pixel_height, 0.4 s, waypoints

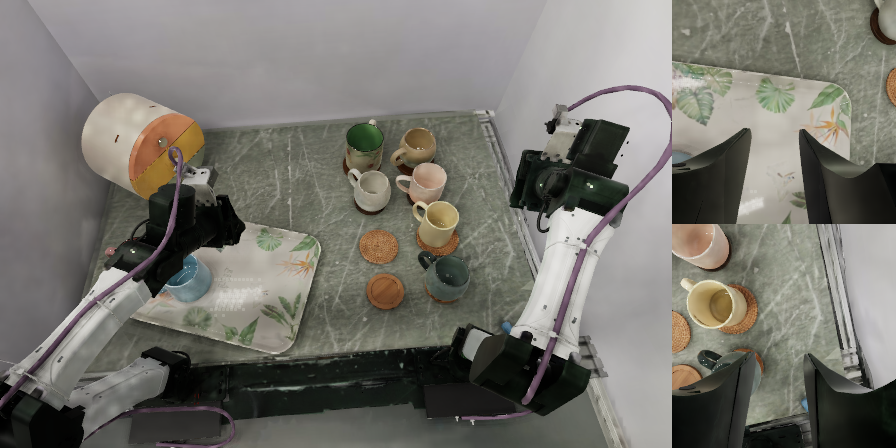R 354 626 421, 11 72 69, 99 1 -17, 39. L -237 713 417, 26 57 78, 96 -22 -16, 38. Camera 909, -2 87 50, 100 2 0

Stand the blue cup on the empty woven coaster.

R527196283500500500501 L210243166490502505501
